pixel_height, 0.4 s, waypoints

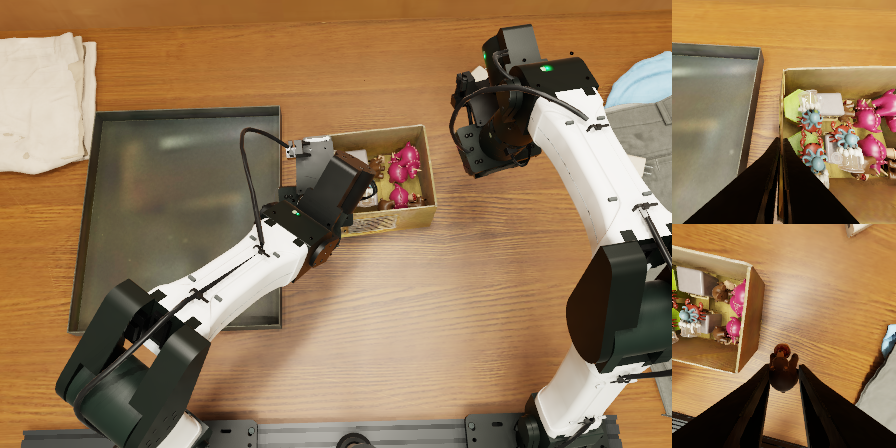R 205 761 373, -8 99 12, 95 4 31, 30. L -39 808 351, -6 76 65, 100 1 8, 5. Camera 898, -1 94 34, 100 1 0

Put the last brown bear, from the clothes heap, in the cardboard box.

R389149133502526501470 L315189090500500500495
